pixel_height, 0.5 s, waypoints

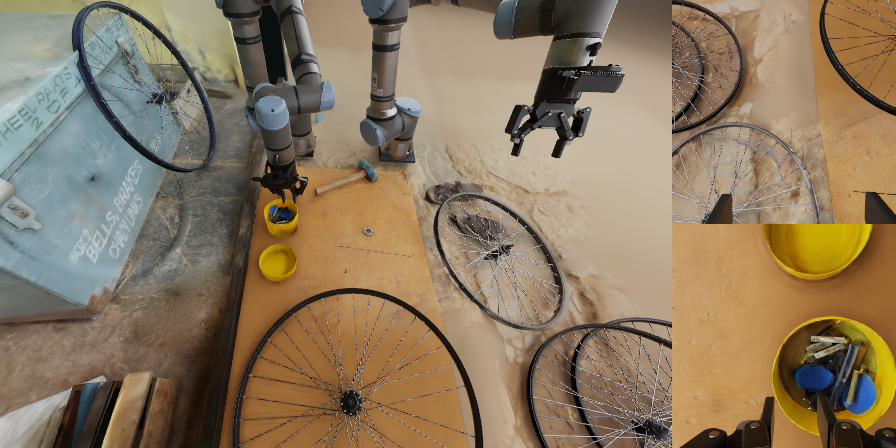R -135 668 575, 3 100 -4, -100 3 6, 33. L 452 384 465, -1 88 -47, -100 1 5, 88. Camera 831, 2 81 58, 100 -3 0

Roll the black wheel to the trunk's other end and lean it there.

R231151275434520481499 L535157447
